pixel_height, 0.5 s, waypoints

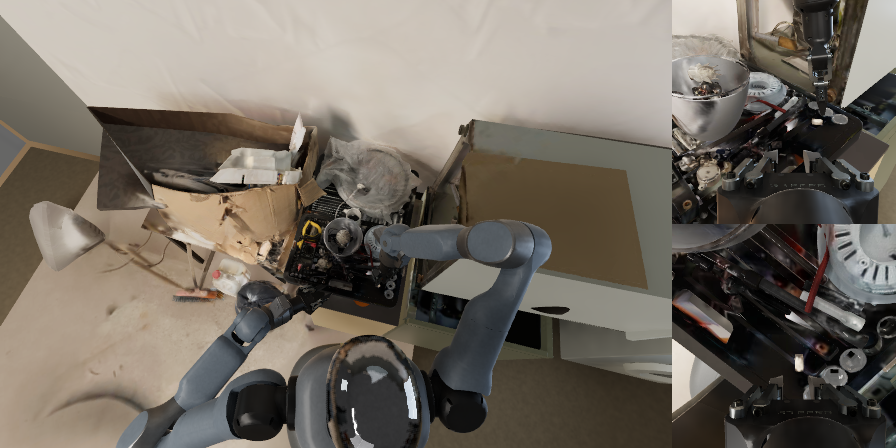R 172 1162 275, -6 97 -21, 91 14 40, 27. L -11 1110 241, 73 51 45, 52 0 -85, 29. Camera 1201, 1 92 40, 100 -1 0

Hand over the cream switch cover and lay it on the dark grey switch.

R381284039505500500499 L340290078501487499499
